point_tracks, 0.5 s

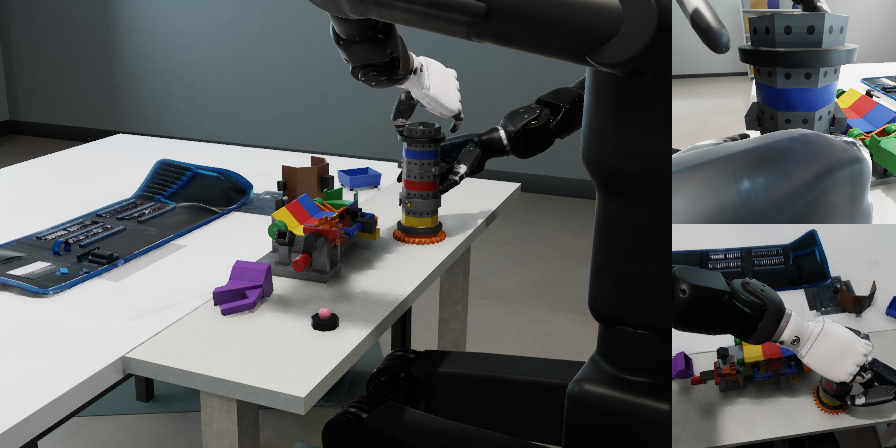R 147 -68 1430, -53 41 -74, -84 -15 52, 74, tips -34 73 169, -36 162 178, -33 94 115, -52 95 113, -70 99 108. L 142 -154 1410, -14 52 84, 98 -4 18, 78, tips 2 76 166, 4 168 178, 14 99 111, 32 102 111, 50 107 111. Camera 466, 0 -95 -30
0: (457.2, 156.2, 1.518)
1: (452.0, 186.2, 1.405)
2: (400.4, 178.8, 1.454)
3: (-0.034, 0.073, 0.169)
4: (-0.036, 0.162, 0.178)
5: (-0.033, 0.094, 0.115)
6: (-0.052, 0.095, 0.113)
7: (-0.070, 0.099, 0.108)
10: (441.5, 79.0, 1.309)
11: (452.8, 127.6, 1.419)
12: (394.4, 128.8, 1.401)
13: (0.002, 0.076, 0.166)
14: (0.004, 0.168, 0.178)
15: (0.014, 0.099, 0.111)
16: (0.032, 0.102, 0.111)
17: (0.050, 0.107, 0.111)

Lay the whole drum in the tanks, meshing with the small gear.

0: (461.0, 150.4, 1.538)
1: (456.9, 180.1, 1.424)
2: (403.0, 171.9, 1.476)
3: (-0.034, 0.074, 0.169)
10: (440.9, 68.5, 1.288)
11: (453.8, 118.7, 1.398)
12: (391.4, 119.8, 1.379)
13: (0.003, 0.076, 0.166)
